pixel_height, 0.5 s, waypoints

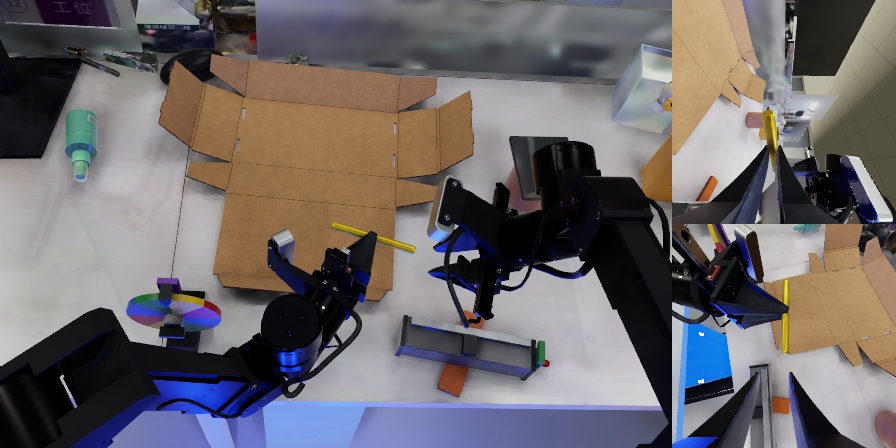R 179 685 360, -63 76 17, 27 1 96, 32. L 94 699 388, 52 0 85, 0 -100 0, 10. Camera 857, 6 86 51, 100 -7 0

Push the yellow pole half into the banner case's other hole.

R425243181501504499499 L370243158500500500490
